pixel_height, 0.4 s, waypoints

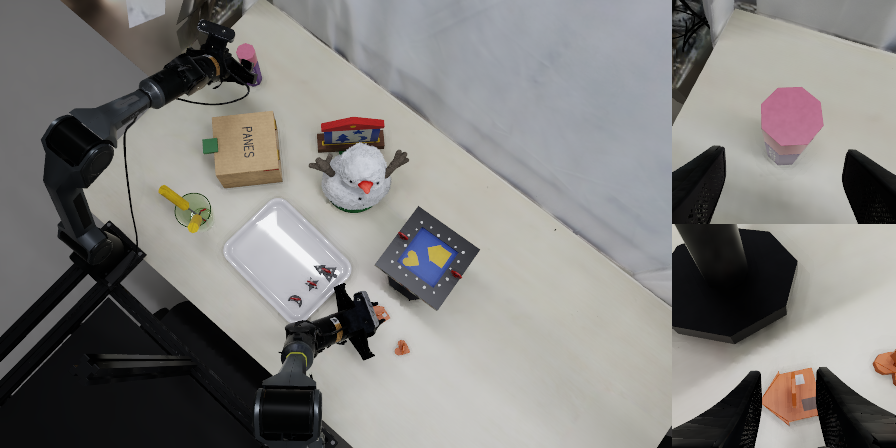R 86 1210 97, 68 68 28, 37 1 -93, 31. L -232 1127 665, 26 77 59, 91 0 -40, 70. Camera 1273, 0 97 24, 100 0 0

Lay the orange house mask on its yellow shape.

R380314028499502499499 L235061146500500500501
